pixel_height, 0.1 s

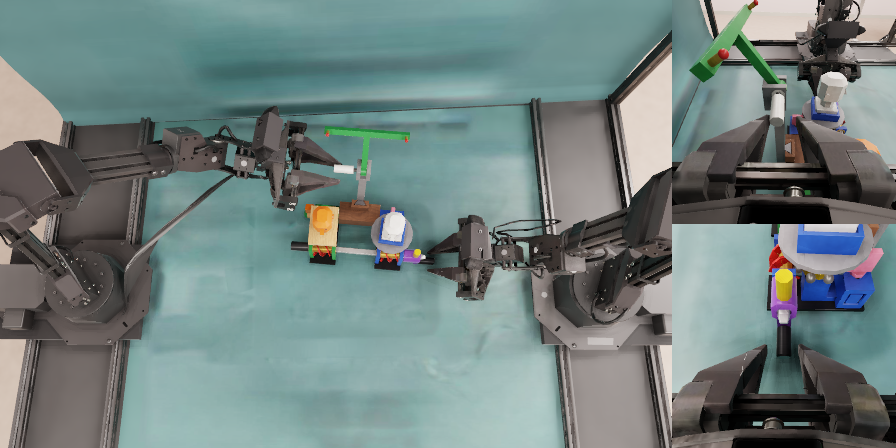R 176 1012 221, -79 60 6, 9 2 100, 30. L -15 865 350, 97 22 -9, -9 -4 -100, 25. Camera 1039, -1 96 28, 100 1 0

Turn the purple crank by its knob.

R432261027501500500494 L327170178500499499501
